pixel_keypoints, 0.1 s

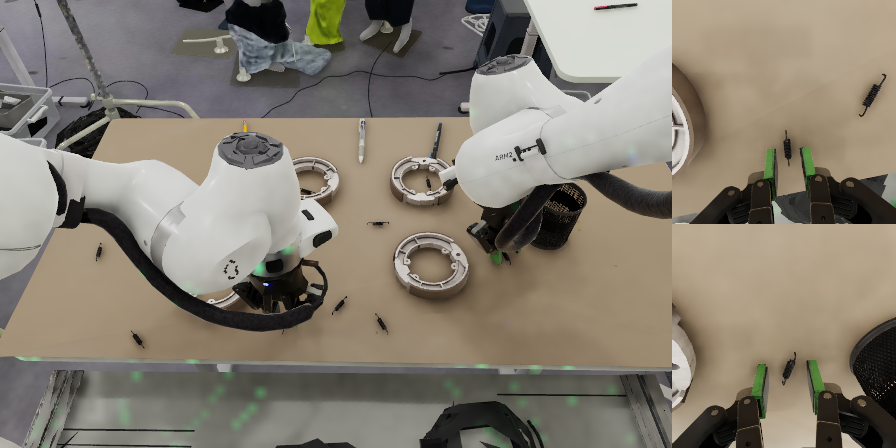R 293 46 864, 22 74 63, 85 -47 24, 33. L -80 145 777, 3 66 75, 98 13 -15, 21. Camera 705, -2 -66 -75

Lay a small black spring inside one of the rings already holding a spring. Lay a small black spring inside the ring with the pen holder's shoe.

R667460500657550501679530499 L441578512464647511437640511
